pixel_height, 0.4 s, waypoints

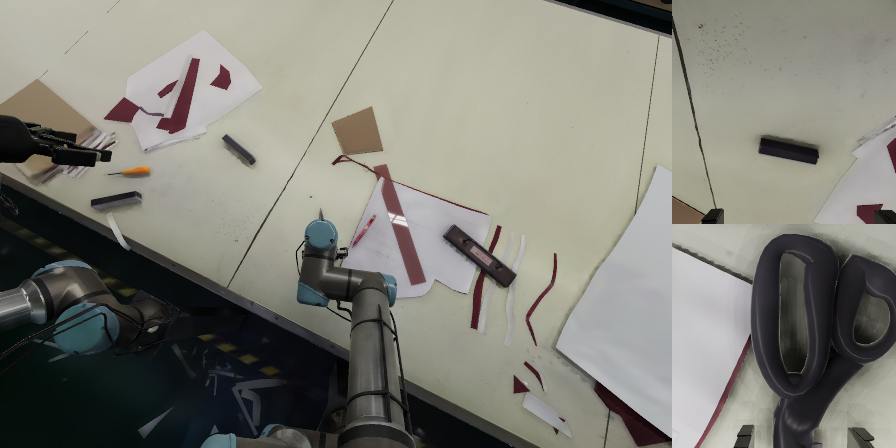R -31 899 167, 0 100 1, -100 0 -7, 58. L -498 482 320, 22 86 45, -90 0 44, 88. Camera 920, 0 95 31, 100 0 0

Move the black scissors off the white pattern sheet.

R326259014499500500460
